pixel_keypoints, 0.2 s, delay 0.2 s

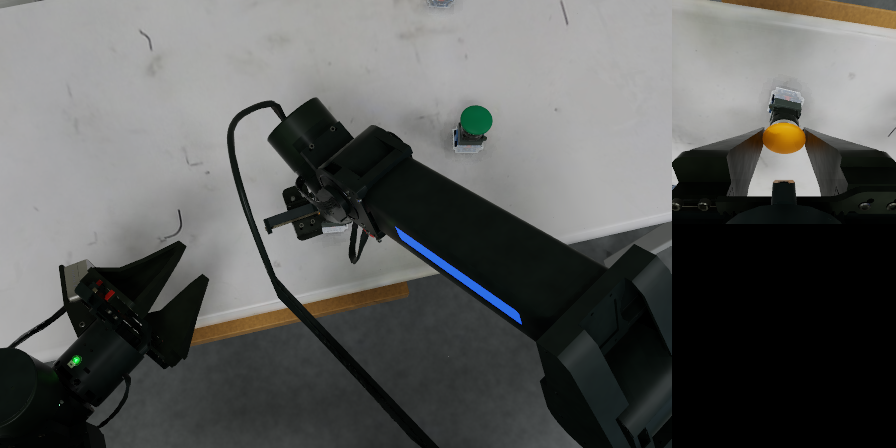R -3 -22 780, -10 6 99, -94 33 -12, 41. L -146 46 630, 63 -71 32, 13 50 86, 70. Camera 817, 0 -30 -95

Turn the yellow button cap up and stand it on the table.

R509459510509472505494479512 L263711500368599503336535497
